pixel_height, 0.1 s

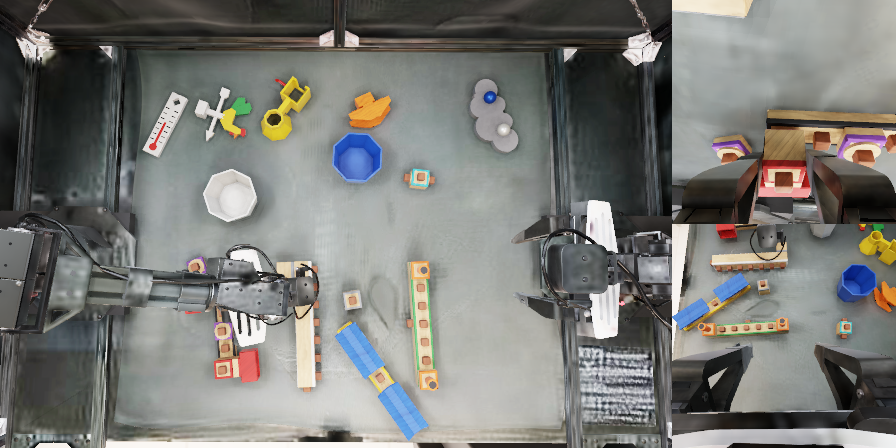R 245 591 1, -57 82 0, 1 0 100, 61. L -196 818 -48, -50 87 -3, 12 3 -99, 30. Camera 864, 1 100 10, 100 -1 0

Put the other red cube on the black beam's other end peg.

R522268273 L228294040499500499487
